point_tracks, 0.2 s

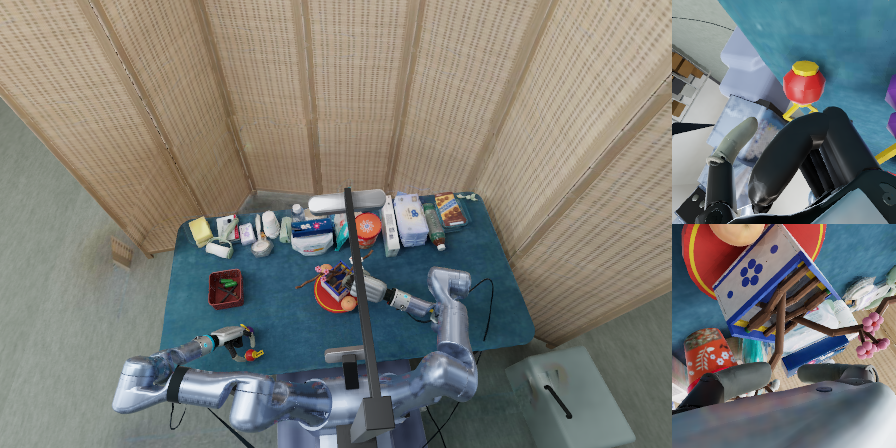R 59 183 1204, -41 -16 90, -90 -11 -43, 19, tips -8 94 115, -23 119 144, -32 80 99, -43 85 79, -59 88 69. L -305 444 1217, 73 66 18, 27 -52 81, 51, tips 16 87 128, 33 135 145, 27 81 76, 46 85 70, 60 86 57. Camera 1324, -2 -54 -84
0: (370.7, 288.8, 1.096)
1: (358.1, 277.8, 1.212)
2: (348.1, 277.3, 1.195)
3: (-0.008, 0.094, 0.115)
4: (-0.023, 0.119, 0.144)
5: (-0.032, 0.080, 0.099)
6: (-0.043, 0.085, 0.079)
7: (-0.059, 0.088, 0.069)
10: (220.5, 331.3, 1.196)
11: (252.5, 344.2, 1.246)
12: (242.7, 360.9, 1.188)
13: (0.016, 0.087, 0.128)
14: (0.033, 0.135, 0.145)
15: (0.027, 0.081, 0.076)
16: (0.046, 0.085, 0.070)
17: (0.060, 0.086, 0.057)

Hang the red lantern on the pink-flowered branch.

0: (370.7, 288.8, 1.096)
1: (358.9, 277.8, 1.214)
2: (347.2, 277.3, 1.194)
3: (-0.008, 0.095, 0.114)
4: (-0.023, 0.118, 0.143)
10: (220.9, 331.4, 1.201)
11: (253.2, 343.6, 1.254)
12: (242.6, 361.8, 1.191)
13: (0.016, 0.087, 0.127)
